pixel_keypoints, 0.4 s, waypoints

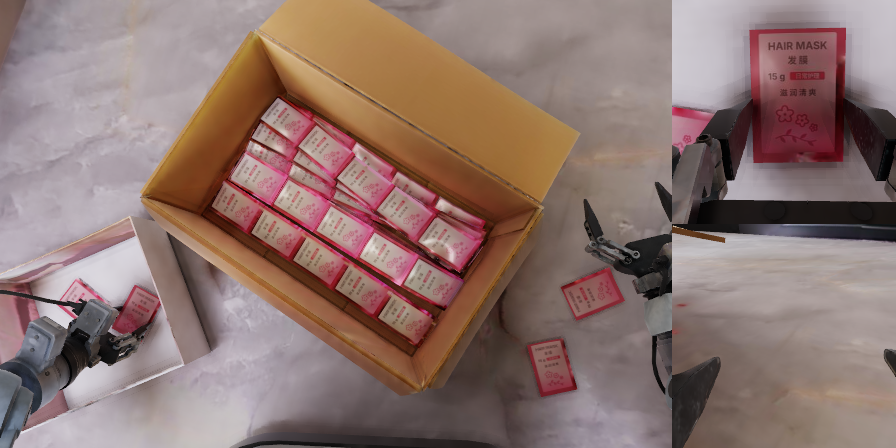R 412 -48 723, -19 -91 37, 97 -24 -7, 101. L -355 164 872, 22 -19 96, 88 46 -11, 59. Camera 871, -8 -10 -99

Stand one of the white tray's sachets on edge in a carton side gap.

L205689288286641322247591300
